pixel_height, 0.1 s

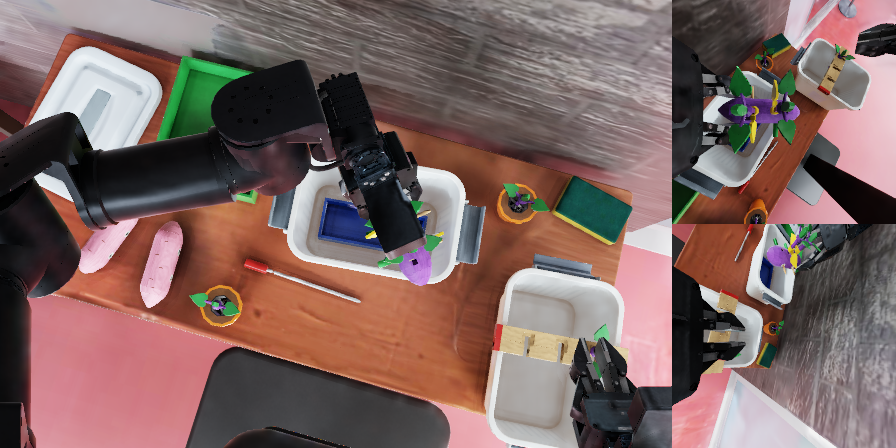R 316 831 -17, 1 61 79, 100 -1 -1, 18. L 72 845 177, 26 94 -20, -92 18 -36, 42. Camera 1049, 0 99 17, 100 0 0

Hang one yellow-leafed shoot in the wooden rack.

R552345234498469498501 L386211199495515499458
